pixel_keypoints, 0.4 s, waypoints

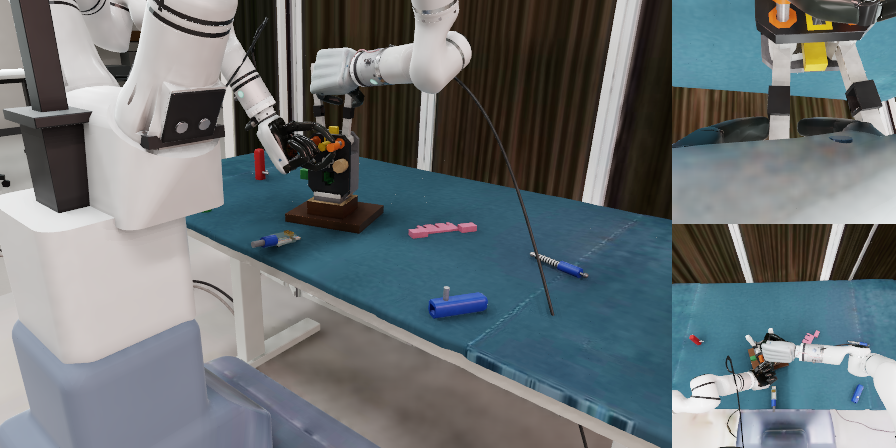R 22 -238 1014, 25 41 88, -91 -21 35, 21, tips -9 99 118, -26 116 147, -24 69 86, -40 74 73, -55 78 62. L -4 -149 991, 100 -2 6, 0 94 33, 15, tips -13 98 115, 3 115 148, 10 72 83, 28 75 80, 45 79 71. Camera 377, 0 -94 -35

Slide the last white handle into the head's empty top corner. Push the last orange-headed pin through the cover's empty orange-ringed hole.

R496258500523322499501318502t500500499i500499500 L438385507500391505500375510t500500500i500500500
